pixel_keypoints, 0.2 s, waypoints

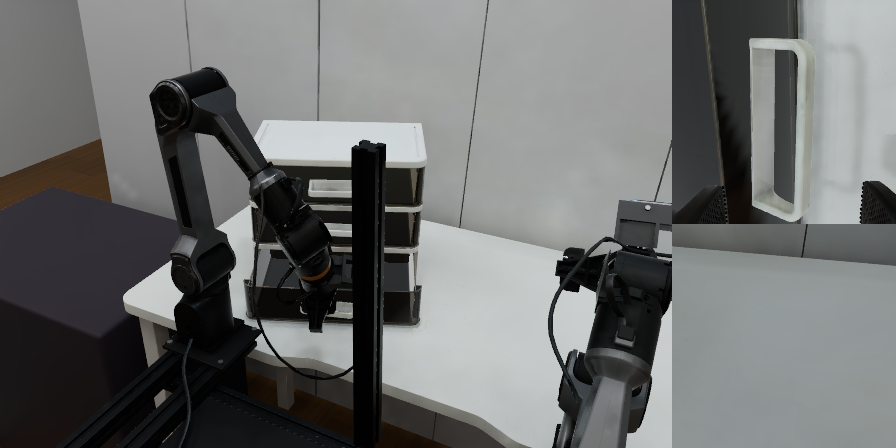R 379 67 816, 38 5 92, 92 12 -38, 99. L -20 123 1063, 8 44 90, -7 90 -43, 47. Camera 726, 0 -88 -48

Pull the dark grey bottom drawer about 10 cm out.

done
